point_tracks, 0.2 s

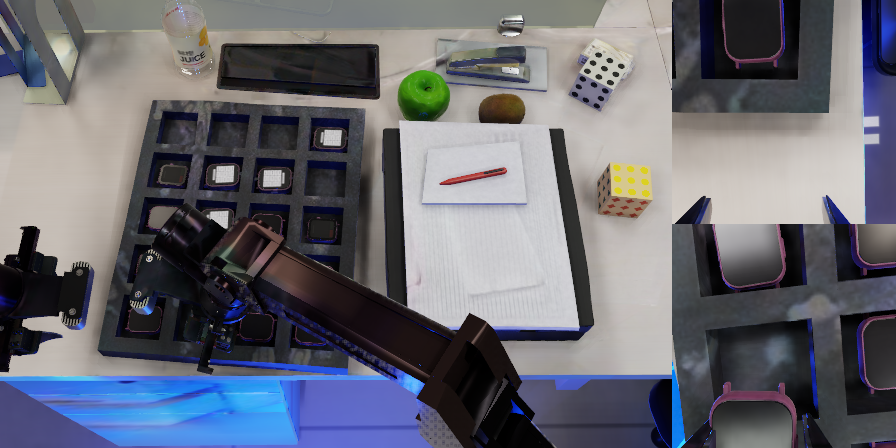R -158 119 895, -31 37 87, 18 -88 44, 38. L -352 112 885, 31 34 89, -8 94 -34, 50. Camera 914, -1 -45 -90
0: (228.7, 290.3, 0.790)
1: (206.1, 339.0, 0.882)
2: (217.9, 296.2, 0.908)
10: (-13.8, 287.8, 0.778)
11: (52.0, 340.3, 0.873)
12: (63.7, 285.8, 0.896)

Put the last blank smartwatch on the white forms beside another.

0: (255.6, 288.6, 0.778)
1: (229.4, 328.2, 0.876)
2: (245.0, 294.5, 0.895)
10: (16.8, 285.8, 0.781)
11: (78.6, 338.4, 0.876)
12: (89.3, 283.3, 0.900)
